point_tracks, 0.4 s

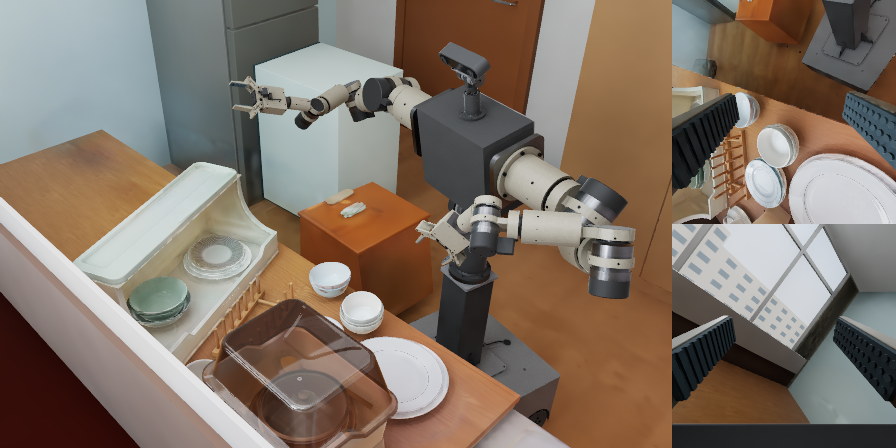R -327 -406 2148, -84 -2 -55, -18 -93 32, 76. L 240 68 1723, -26 35 90, 76 65 -3, 76. Base. Head 0 32. Camera 1271, 0 -83 -56
0: (266.1, 99.5, 2.213)
1: (234.1, 108.2, 2.133)
2: (230.0, 81.7, 2.163)
10: (450.7, 235.2, 1.615)
11: (445.7, 263.3, 1.721)
12: (416.6, 238.8, 1.724)
base: (0.000, 0.000, 0.000)
head: (0.000, 0.564)

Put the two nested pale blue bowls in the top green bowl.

10: (450.8, 235.2, 1.615)
11: (445.7, 263.3, 1.721)
12: (416.7, 238.7, 1.724)
base: (0.019, 0.006, -0.003)
head: (0.000, 0.563)
